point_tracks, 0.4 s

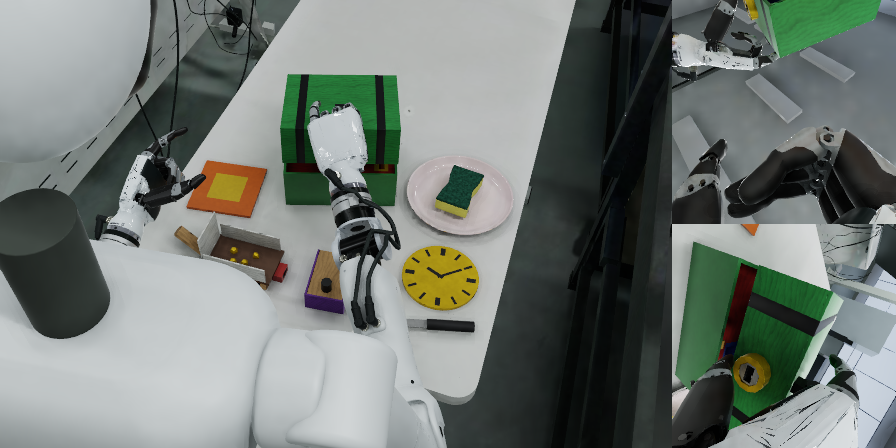R -10 -146 1134, 2 -30 95, -33 -90 -28, 95, tips 10 75 188, 11 192 199, -6 116 148, -24 121 145, -43 126 152. L -226 -109 1093, 77 -58 -27, -36 -74 57, 96, tips 34 76 185, 36 194 196, 43 120 148, 60 122 142, 74 130 132. Camera 938, 0 -63 -77
0: (327.3, 148.3, 1.020)
1: (341.6, 166.4, 1.150)
2: (318.0, 99.7, 1.118)
3: (0.010, 0.075, 0.188)
4: (0.011, 0.192, 0.199)
5: (-0.006, 0.116, 0.148)
6: (-0.024, 0.121, 0.145)
7: (-0.043, 0.126, 0.152)
10: (137.6, 199.7, 1.125)
11: (182.1, 129.5, 1.126)
12: (200.3, 180.2, 1.060)
13: (0.034, 0.076, 0.185)
14: (0.036, 0.194, 0.196)
15: (0.043, 0.120, 0.148)
16: (0.060, 0.122, 0.142)
17: (0.074, 0.130, 0.132)

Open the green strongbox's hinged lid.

0: (327.5, 96.6, 0.989)
1: (342.3, 123.1, 1.119)
2: (318.1, 53.6, 1.090)
